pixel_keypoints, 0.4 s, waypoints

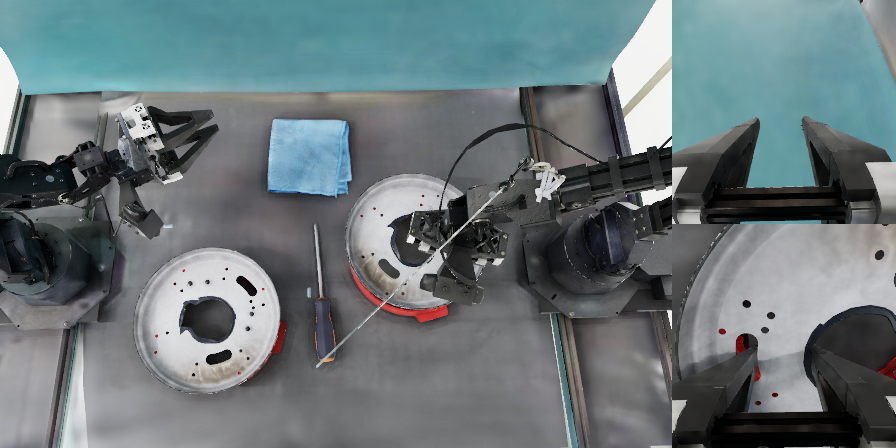R 188 47 930, -4 34 94, -97 -25 5, 38. L -185 -145 786, 90 -41 16, -1 34 94, 33. Camera 958, 1 -34 -94

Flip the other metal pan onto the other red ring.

R628508505616544506604540504 L295399499377366502369335496
